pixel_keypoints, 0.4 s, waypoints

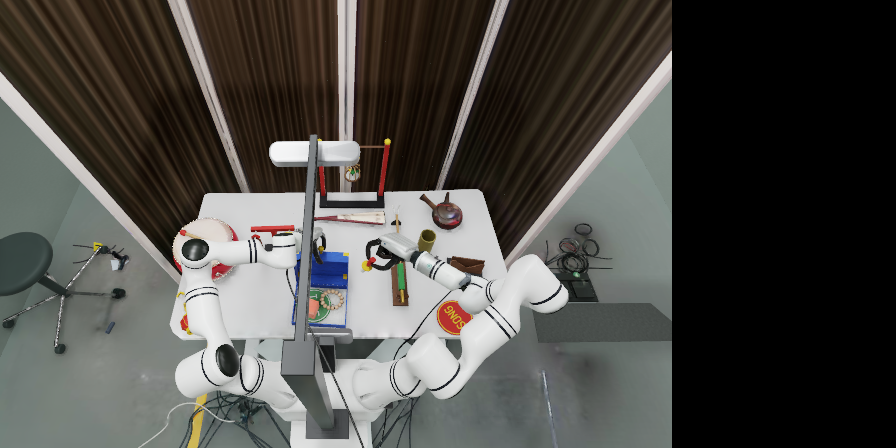R 101 111 1116, -80 54 27, -46 -83 31, 16, tips -8 97 112, -26 113 143, -23 74 84, -38 78 71, -54 82 61. L -47 102 1259, 41 75 52, 11 -61 79, 65, tips -4 85 129, 10 137 151, 15 79 82, 32 81 74, 49 84 68. Camera 1309, -2 -53 -85

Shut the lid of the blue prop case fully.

R569525500536561502532553498t500500500i500500500 L470510509488535511484564505t500500500i500499500
